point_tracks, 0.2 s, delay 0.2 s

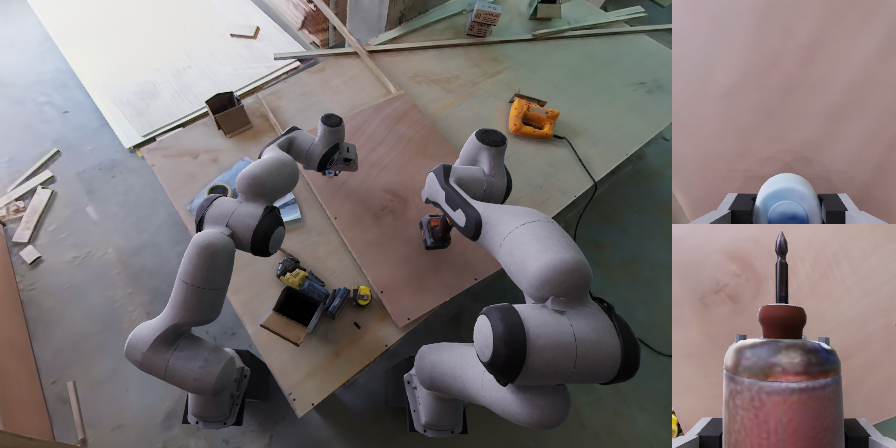R 339 -62 1058, -2 46 89, 99 -10 8, 53. L -22 -192 1361, -3 44 90, 100 4 2, 32. Camera 1224, 2 -45 -89
0: (466.3, 179.0, 0.952)
1: (440.2, 203.9, 1.055)
2: (464.5, 201.4, 1.061)
10: (330.7, 152.9, 1.253)
11: (337.1, 173.0, 1.361)
12: (323.1, 172.4, 1.360)

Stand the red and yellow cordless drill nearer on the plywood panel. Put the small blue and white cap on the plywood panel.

0: (466.7, 179.8, 0.950)
1: (447.3, 203.7, 1.056)
2: (457.9, 202.7, 1.058)
10: (332.0, 155.7, 1.277)
11: (334.2, 175.6, 1.383)
12: (328.9, 175.4, 1.383)
